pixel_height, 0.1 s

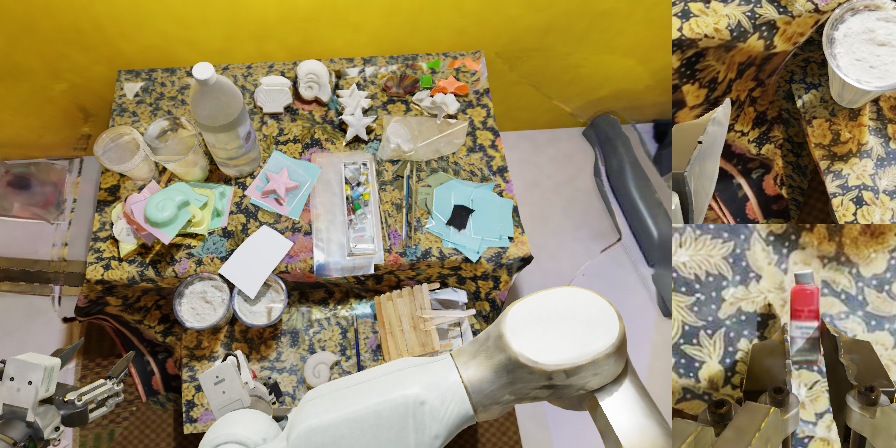R -143 810 15, -14 95 28, 89 0 45, 14. L -319 622 55, 13 74 66, 98 0 -20, 74. Camera 858, 0 93 36, 100 0 0

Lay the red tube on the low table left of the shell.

R257384017499502500486 L105349236500500500501
